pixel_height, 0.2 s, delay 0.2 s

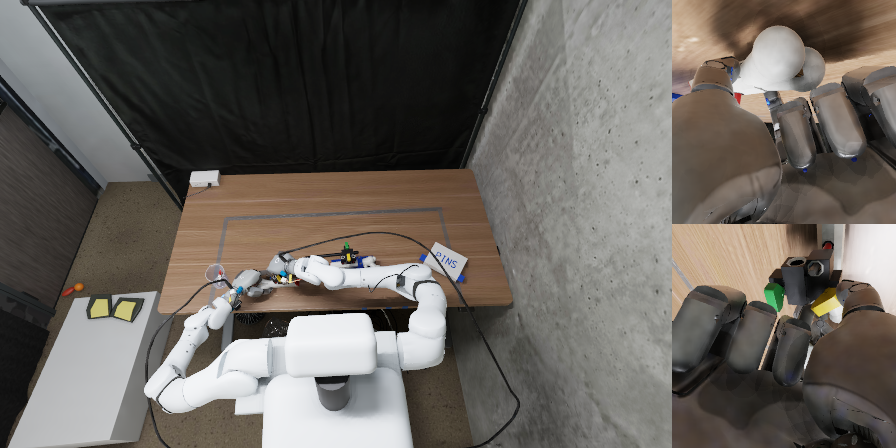R -235 1284 577, 5 99 10, 66 5 -75, 27, tips -62 -145 232, -59 -182 233, -30 -144 134, -9 -147 131, 10 -154 123. L -288 1373 586, 51 85 12, -8 -10 99, 25, tips -60 151 223, -61 188 225, -30 153 127, -9 155 123, 10 161 115. Camera 1392, -1 84 54, 100 1 0

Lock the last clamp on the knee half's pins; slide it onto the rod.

R280278108495535508473t500500500i500500500 L271284020500500500475t500500500i500499500
